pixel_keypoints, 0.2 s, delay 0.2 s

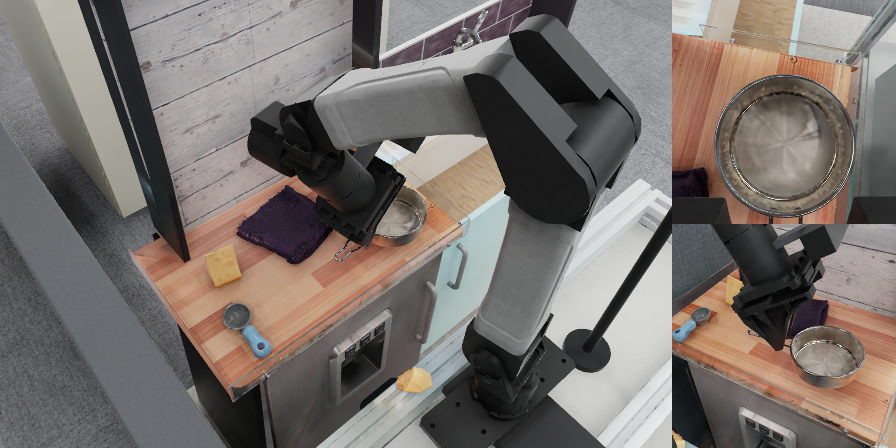R 29 20 818, 37 25 90, 76 48 -44, 18. Camera 706, 0 -64 -77

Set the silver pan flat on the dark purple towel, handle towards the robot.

R483476494512506491523518502
